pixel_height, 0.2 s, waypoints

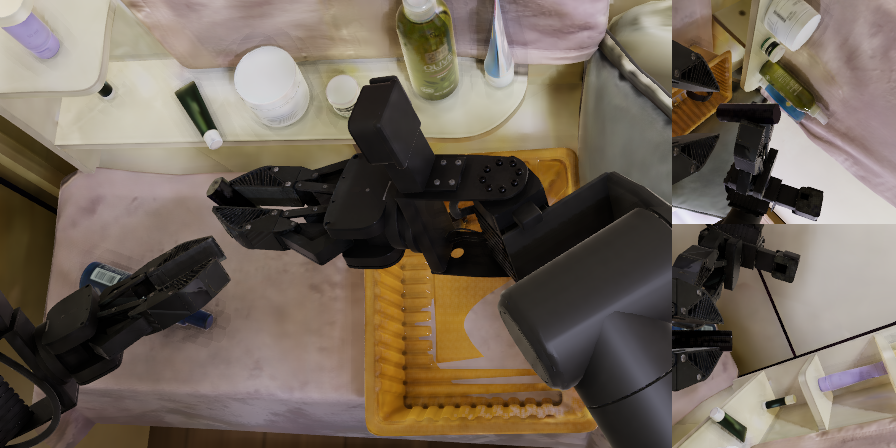R -224 666 240, -95 26 19, 27 32 91, 23. L -258 700 196, 89 0 46, 34 -68 -65, 41. Camera 866, -19 93 30, 98 20 0

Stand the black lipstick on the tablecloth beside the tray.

R238201200500500500483 L220257166500500500499
